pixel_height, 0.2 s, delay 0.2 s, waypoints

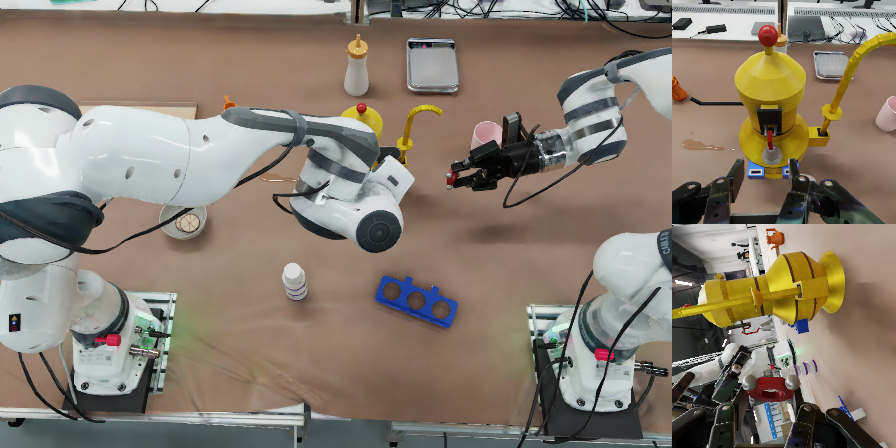R 263 977 594, -97 17 -19, 20 96 -17, 46. L 51 932 564, -3 70 71, 100 1 4, 46. Camera 1158, -1 90 44, 100 1 0

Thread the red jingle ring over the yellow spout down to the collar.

R454156209531483527488 L363178226500500501500
